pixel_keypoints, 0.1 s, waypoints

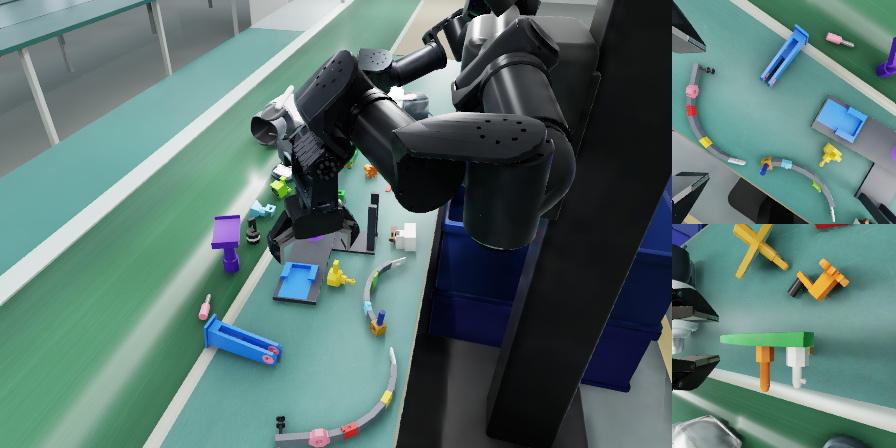R 59 -326 1600, 12 44 89, -97 -13 20, 35. L -38 58 835, -4 76 65, 94 -20 28, 107. Camera 788, 0 -82 -57

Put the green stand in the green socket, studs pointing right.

R515314506527352505509350506 L478468500513539500441564500
